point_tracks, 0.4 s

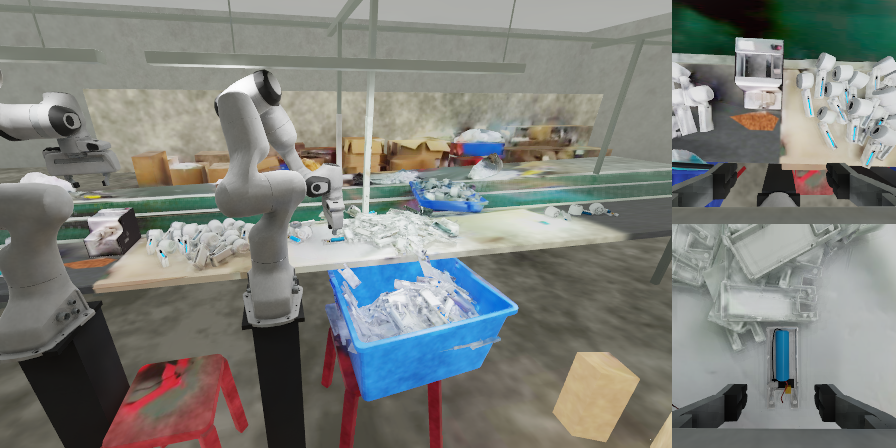R -16 24 1273, 0 93 37, 26 35 -90, 56. L -854 -141 1008, 2 92 39, 97 -11 20, 78. Camera 559, 0 -93 -37
0: (332.1, 203.3, 1.229)
1: (330.2, 226.2, 1.308)
2: (334.5, 232.7, 1.239)
10: (78.0, 148.3, 0.961)
11: (106.6, 182.5, 1.018)
12: (74.5, 184.7, 0.998)

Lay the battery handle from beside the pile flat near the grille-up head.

0: (332.8, 208.4, 1.238)
1: (330.7, 230.9, 1.316)
2: (335.2, 237.6, 1.247)
